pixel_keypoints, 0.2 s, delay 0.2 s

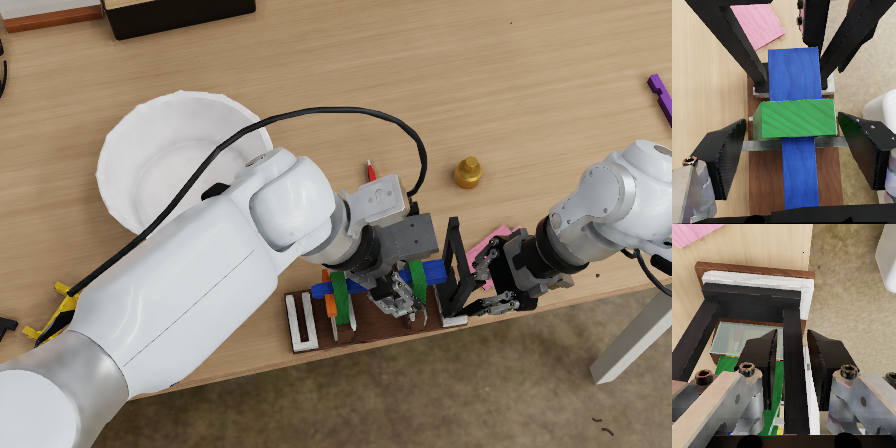R 151 101 1026, -51 44 74, 22 90 -38, 22. L 97 73 1020, 49 32 81, 19 87 -45, 64. Camera 1010, 0 -45 -89

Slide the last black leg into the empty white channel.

R714540465639574470650628468 L516527460572623462555522465
